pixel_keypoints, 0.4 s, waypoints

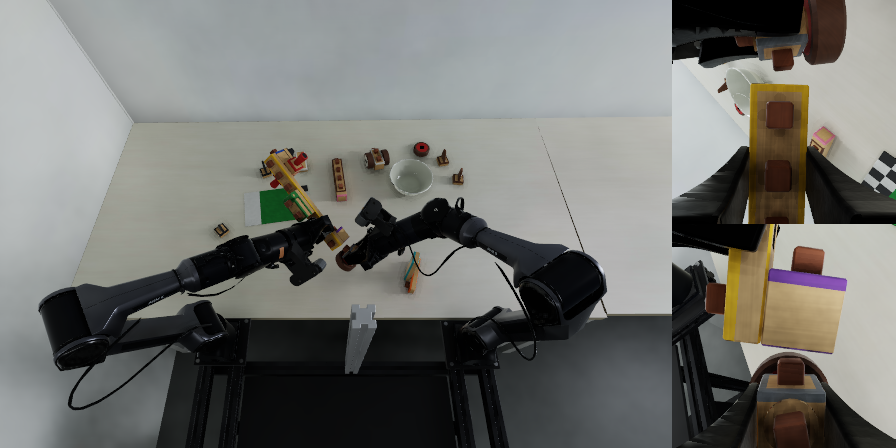R 41 71 835, -73 37 57, 38 -49 79, 31. L -29 18 803, 60 -18 78, -65 46 61, 31. Camera 934, 0 -48 -88

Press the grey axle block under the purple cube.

R559517500515547514519540485 L450530499485515487491509510
